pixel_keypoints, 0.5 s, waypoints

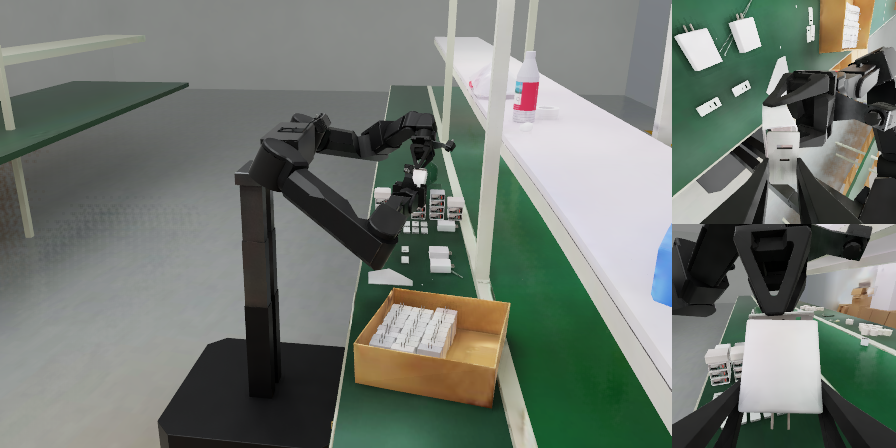R 258 -121 2019, 37 -39 84, 93 14 -34, 53. L 270 -184 2042, -24 88 -41, -30 -47 -83, 21. Base. Camera 807, 0 -94 -34

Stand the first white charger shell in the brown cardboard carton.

R569463500575443496584445503 L591370494582411495585423500 B500500500
